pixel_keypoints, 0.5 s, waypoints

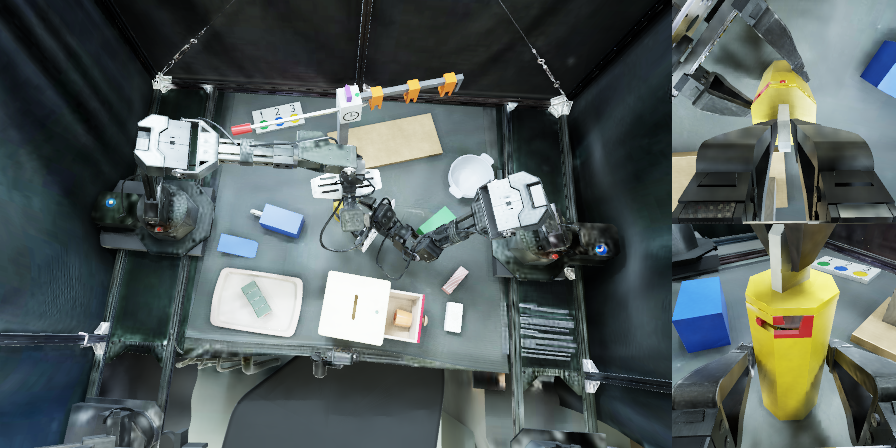R 23 -44 1038, -82 -50 27, 56 -80 22, 52. L 21 -66 965, -1 28 96, -99 15 -5, 7. Camera 1054, 0 -27 -96

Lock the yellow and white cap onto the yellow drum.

R548509500505483504511468495 L510431502496462500521458502
